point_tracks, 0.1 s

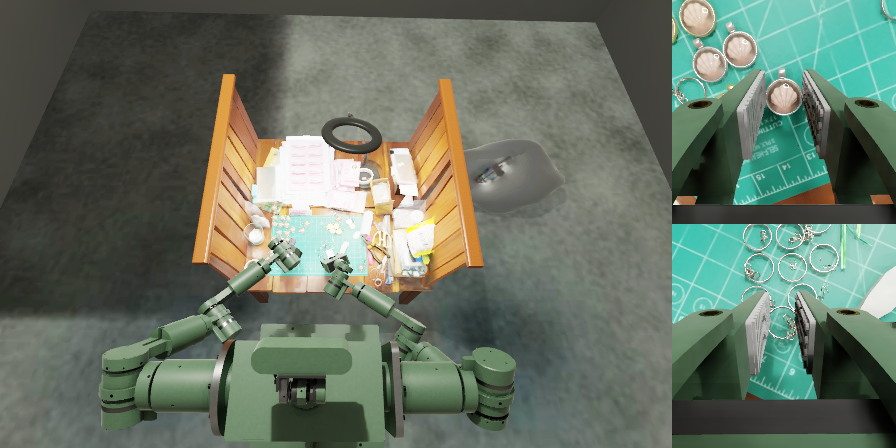R -35 158 1520, -20 2 98, 90 -39 19, 17. L -188 132 1529, 7 19 98, 93 35 -14, 25. Camera 1487, 2 -41 -91
0: (333.3, 261.6, 1.402)
1: (324.4, 260.8, 1.516)
2: (332.0, 257.4, 1.523)
10: (288.7, 250.4, 1.412)
11: (298.9, 255.2, 1.526)
12: (289.7, 251.5, 1.532)

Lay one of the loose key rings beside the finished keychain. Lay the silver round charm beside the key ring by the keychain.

0: (334.0, 262.1, 1.401)
1: (325.7, 260.9, 1.516)
2: (331.8, 258.1, 1.522)
10: (289.3, 250.6, 1.412)
11: (298.7, 255.1, 1.527)
12: (291.0, 252.0, 1.532)
